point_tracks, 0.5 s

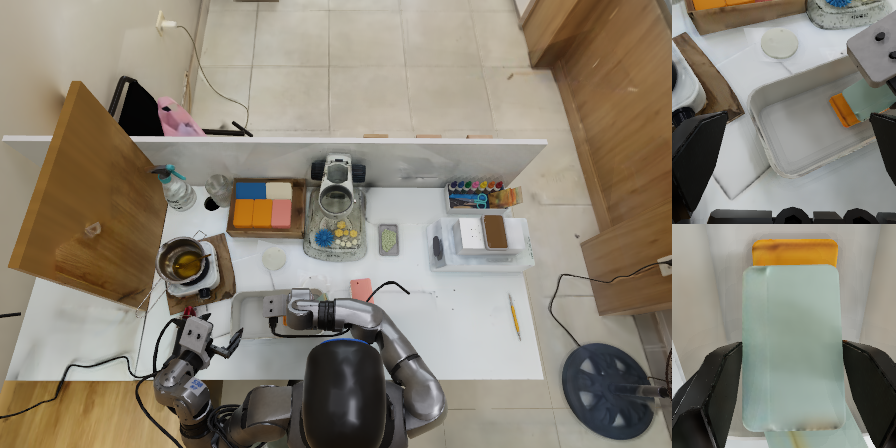R -89 232 956, -8 39 92, -3 -92 39, 55. L -253 226 825, 34 -45 83, 92 33 -20, 82. Camera 1037, 1 -37 -93
0: (301.6, 304.2, 0.846)
1: (301.7, 327.7, 0.942)
2: (301.9, 298.7, 0.971)
10: (187.5, 365.3, 0.726)
11: (243.3, 333.2, 0.814)
12: (204.5, 315.9, 0.835)

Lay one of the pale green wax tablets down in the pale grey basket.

0: (309.5, 304.5, 0.866)
1: (291.7, 324.5, 0.953)
2: (291.8, 299.9, 0.976)
10: (187.5, 365.4, 0.725)
11: (243.3, 333.2, 0.814)
12: (204.3, 315.9, 0.835)
